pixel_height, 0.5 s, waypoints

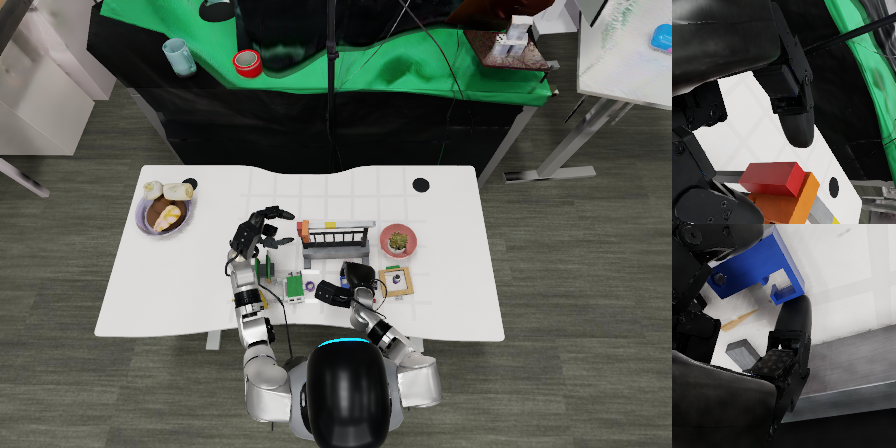R 7 1061 293, -33 94 -2, -9 -1 100, 42, tips -9 63 128, -2 115 127, -44 50 62. L -134 849 385, 98 19 4, 0 19 -98, 48, tips -16 -58 127, -17 -116 126, -52 -47 58. Camera 1077, -2 91 42, 100 2 0

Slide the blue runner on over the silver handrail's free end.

R344282045499499501486i500500500 L290228228500500500506i500501500
